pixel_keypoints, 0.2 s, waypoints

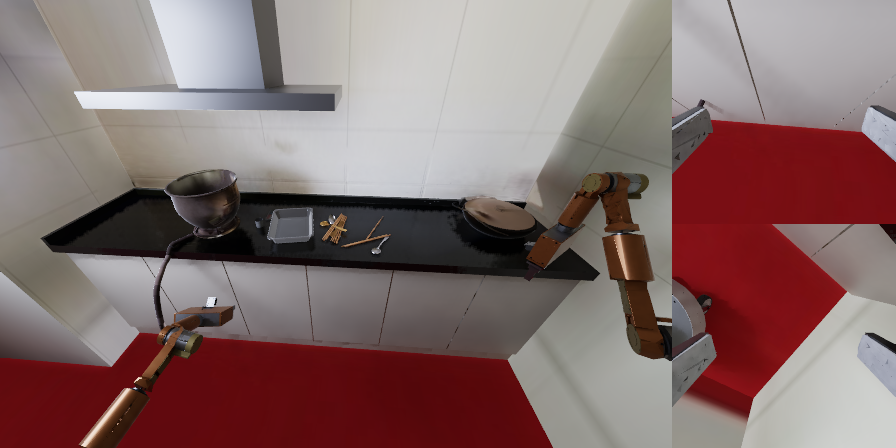R 603 139 687, 1 83 56, 85 -29 43, 84. L -447 328 890, 2 11 99, 100 -3 -1, 84. Base. Head 0 34. Camera 683, 0 -83 -56

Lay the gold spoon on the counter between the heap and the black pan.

R720522500 L368639500 B509503511
